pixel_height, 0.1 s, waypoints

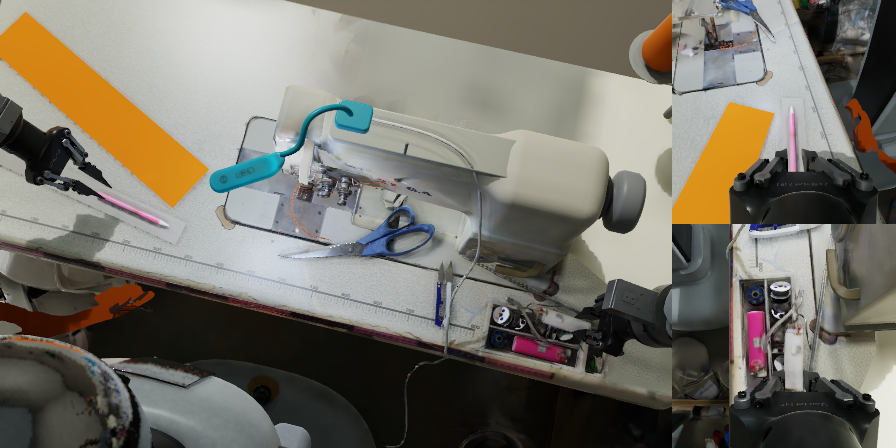R 361 1251 161, -25 97 8, 31 0 95, 22. L -350 1206 359, 55 79 -26, -42 0 -91, 18. Camera 1267, 0 97 25, 100 0 0

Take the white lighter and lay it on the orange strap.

R579325028500501500478 L108194064500500500524
